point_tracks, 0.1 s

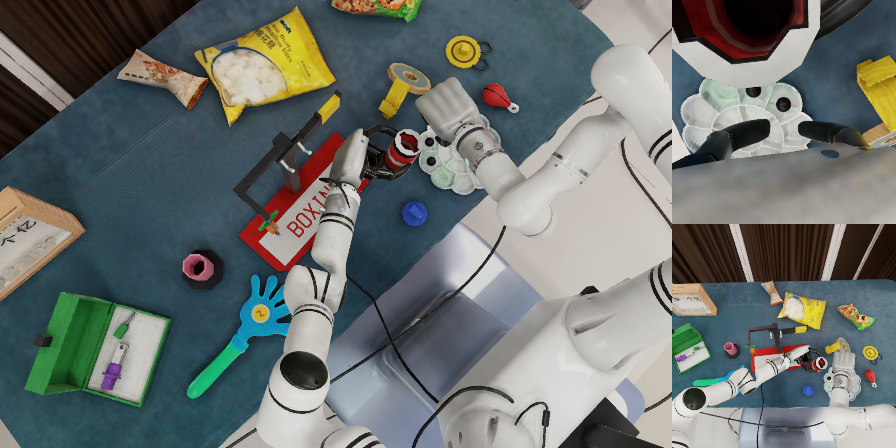R 185 -176 1023, -3 20 98, -50 -85 16, 24, tips 2 101 117, -13 123 146, -18 69 92, -34 75 80, -51 77 69. L 120 -127 976, 96 -16 24, -23 -93 30, 50, tips 0 92 125, 16 136 147, 20 69 88, 37 74 78, 53 77 69. Camera 1052, 1 -19 -98
0: (449.2, 102.9, 0.906)
1: (440.6, 139.5, 1.020)
2: (428.3, 120.4, 1.027)
3: (0.002, 0.101, 0.117)
4: (-0.013, 0.123, 0.146)
5: (-0.018, 0.069, 0.092)
6: (-0.034, 0.075, 0.080)
7: (-0.051, 0.077, 0.069)
10: (338.7, 161.6, 0.947)
11: (397.8, 135.9, 0.986)
12: (408.1, 170.5, 0.965)
13: (0.000, 0.092, 0.125)
14: (0.016, 0.136, 0.147)
15: (0.020, 0.069, 0.088)
16: (0.037, 0.074, 0.078)
17: (0.053, 0.077, 0.069)

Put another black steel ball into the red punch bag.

0: (449.6, 105.3, 0.911)
1: (440.7, 140.7, 1.026)
2: (430.0, 122.5, 1.032)
3: (0.002, 0.101, 0.118)
10: (338.7, 161.7, 0.947)
11: (401.4, 148.1, 0.979)
12: (404.4, 158.0, 0.973)
13: (0.000, 0.091, 0.126)
